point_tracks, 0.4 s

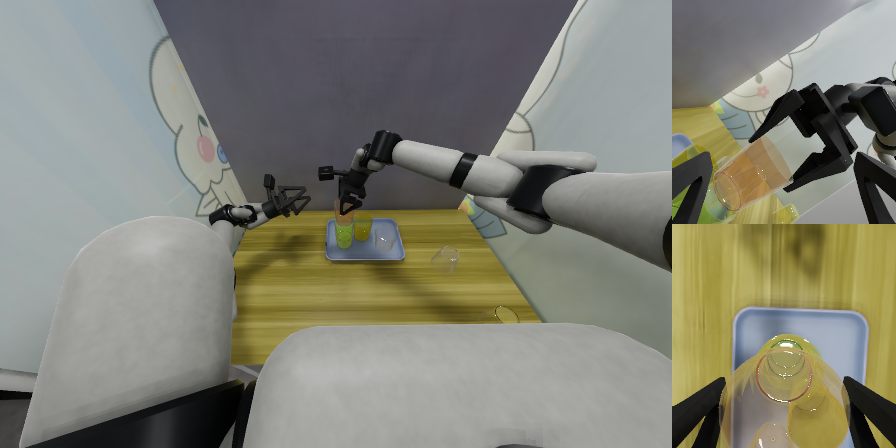R 20 -62 637, -37 66 65, -4 -71 70, 70. L -100 -94 636, 91 -41 4, -3 -16 -99, 89. Base. Camera 626, -2 -70 -72
0: (358.9, 173.9, 0.559)
1: (343.2, 214.2, 0.606)
2: (341.5, 196.0, 0.669)
10: (270.4, 209.8, 0.631)
11: (301.6, 189.0, 0.582)
12: (307.9, 199.6, 0.690)
base: (0.000, 0.000, 0.000)

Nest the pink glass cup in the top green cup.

0: (358.6, 178.6, 0.571)
1: (342.8, 213.4, 0.632)
2: (341.9, 203.3, 0.667)
10: (270.4, 209.9, 0.631)
11: (301.6, 189.0, 0.582)
12: (307.9, 199.6, 0.690)
